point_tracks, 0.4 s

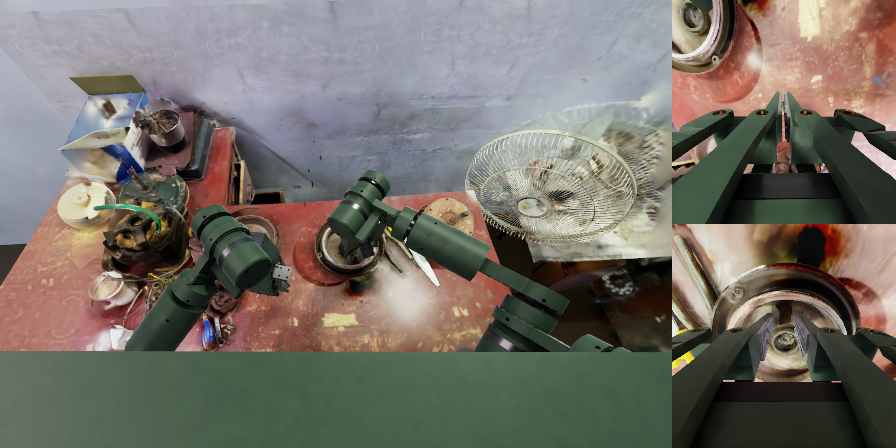R 53 86 867, -4 45 89, -92 32 -20, 27. L -125 149 758, 15 44 89, -16 90 -41, 2. Base. Head 0 58. Camera 811, 0 -53 -85
0: (360.4, 237.5, 0.760)
1: (363.5, 252.8, 0.872)
2: (347.7, 258.7, 0.862)
10: (265.8, 271.4, 0.652)
11: (282.0, 291.4, 0.754)
12: (284.1, 282.4, 0.763)
base: (0.000, 0.000, 0.000)
head: (0.000, 1.009)

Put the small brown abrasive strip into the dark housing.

0: (360.0, 238.5, 0.762)
1: (363.5, 253.6, 0.874)
2: (346.9, 259.8, 0.863)
10: (265.8, 271.4, 0.652)
11: (282.1, 291.0, 0.754)
12: (284.0, 282.7, 0.762)
head: (0.000, 1.008)
